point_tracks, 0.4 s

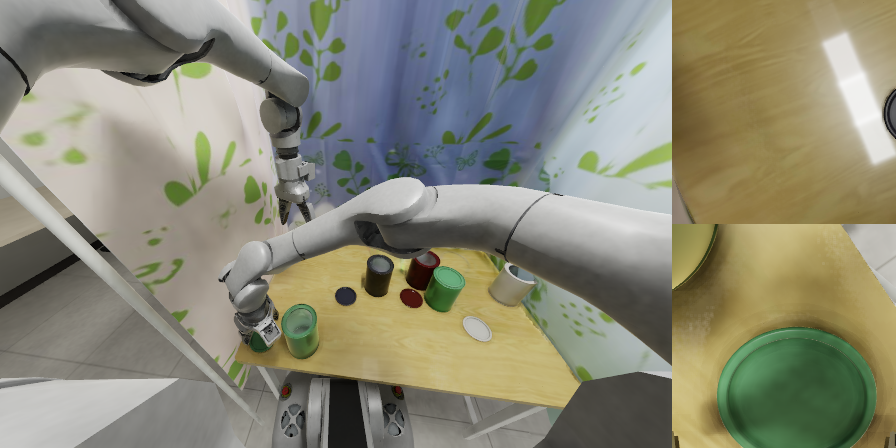R -245 345 636, -18 66 73, -69 44 -57, 94. L -127 11 659, 0 81 58, 87 29 -40, 119. Base. Camera 696, 0 -81 -58
0: (257.4, 317.4, 0.549)
1: (276.7, 316.5, 0.669)
2: (244.8, 342.6, 0.603)
10: (294.2, 195.4, 0.589)
11: (315.5, 233.4, 0.631)
12: (283.1, 221.4, 0.687)
base: (0.000, 0.000, 0.000)

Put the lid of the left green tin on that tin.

0: (257.7, 321.1, 0.555)
1: (276.8, 320.1, 0.674)
2: (244.7, 346.6, 0.606)
